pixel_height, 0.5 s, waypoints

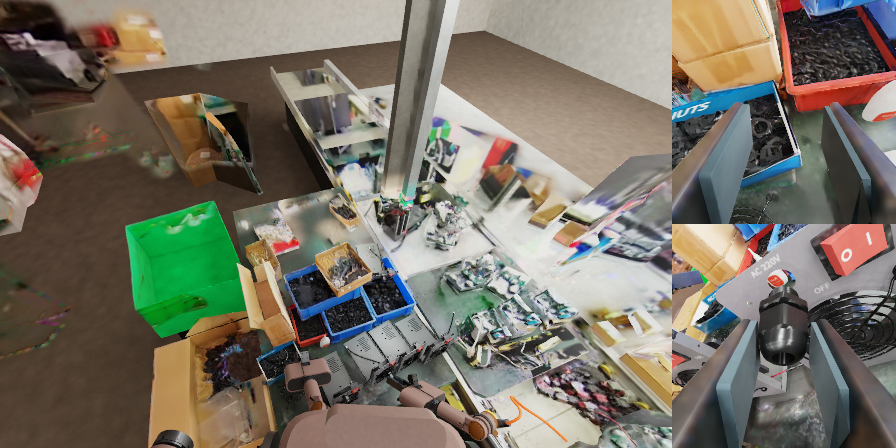R 198 1164 390, -69 41 59, 70 57 42, 23. L -121 1177 480, -25 58 77, 97 11 23, 33. Camera 1315, 0 71 70, 100 0 0

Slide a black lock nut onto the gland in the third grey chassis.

R393380150500499500490 L286359081488461481501
